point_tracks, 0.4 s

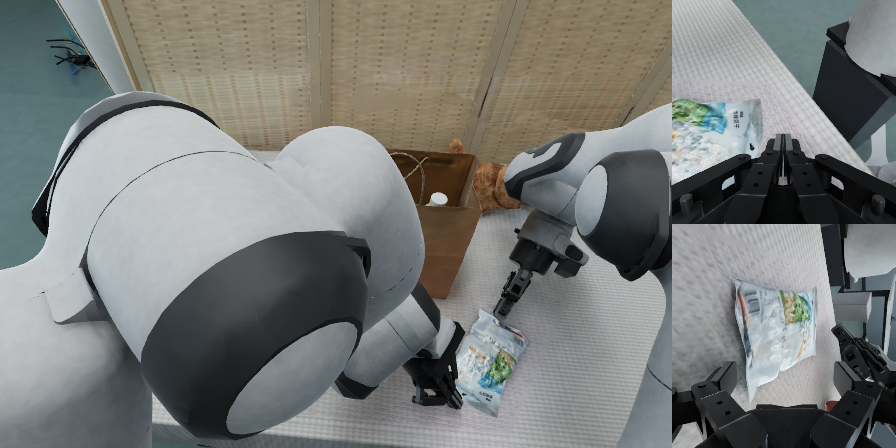R 333 183 816, -49 87 1, -33 -17 -93, 85. L 210 313 719, 56 77 30, -57 62 -54, 2. Camera 789, 3 -63 -78
0: (528.7, 262.5, 0.814)
1: (498.3, 312.9, 0.864)
2: (501.1, 314.9, 0.767)
10: (419.3, 353.5, 0.683)
11: (450.4, 403.7, 0.713)
12: (455.3, 393.4, 0.724)

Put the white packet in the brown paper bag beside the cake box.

0: (526.7, 262.5, 0.819)
1: (495.4, 311.9, 0.870)
2: (498.1, 313.8, 0.772)
10: (419.9, 353.2, 0.697)
11: (450.2, 401.8, 0.728)
12: (454.7, 392.4, 0.739)
